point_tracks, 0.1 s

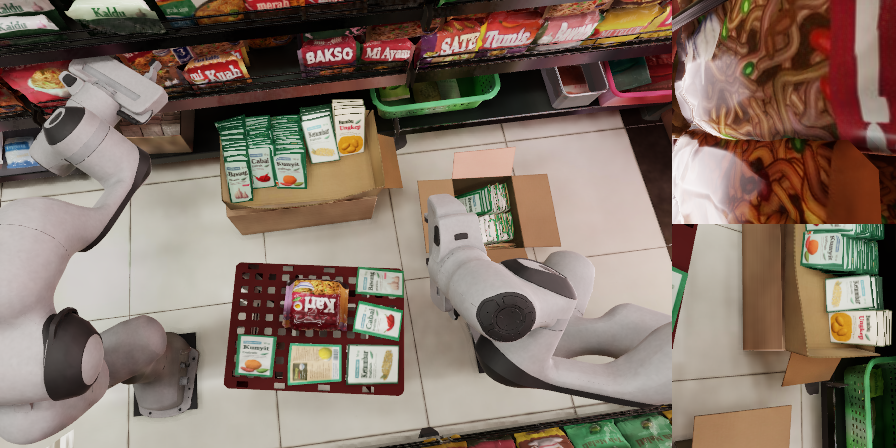R 177 31 804, -13 -30 94, -10 -94 -31, 76. L -403 -343 894, 53 -81 24, -85 -51 15, 57. Camera 1273, 0 -28 -96
0: (456.3, 266.3, 0.691)
1: (431.7, 264.5, 0.819)
2: (430.2, 216.5, 0.789)
10: (102.6, 101.4, 0.865)
11: (126.5, 49.7, 0.900)
12: (155.6, 66.6, 0.888)

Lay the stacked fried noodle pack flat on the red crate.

0: (456.2, 266.4, 0.691)
1: (431.6, 264.7, 0.819)
2: (430.2, 216.1, 0.789)
10: (98.6, 104.5, 0.863)
11: (124.1, 53.3, 0.897)
12: (150.9, 69.2, 0.886)
